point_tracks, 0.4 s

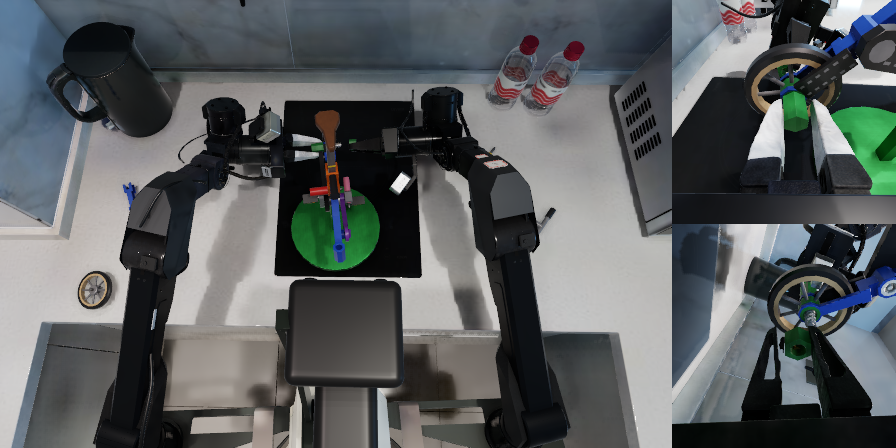R 42 -160 902, -99 5 10, -9 3 -100, 19. L -40 -152 892, 99 -3 15, 8 95 -31, 16. Camera 929, -1 -32 -95
0: (417.4, 140.7, 0.891)
1: (357.5, 145.9, 0.921)
2: (356.5, 143.1, 0.883)
10: (254.4, 147.8, 0.874)
11: (316.2, 155.7, 0.886)
12: (315.1, 139.5, 0.897)

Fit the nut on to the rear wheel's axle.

0: (413.0, 138.4, 0.893)
1: (352.7, 143.9, 0.903)
2: (353.2, 144.2, 0.884)
10: (254.5, 147.9, 0.874)
11: (316.1, 152.0, 0.889)
12: (315.5, 143.0, 0.895)
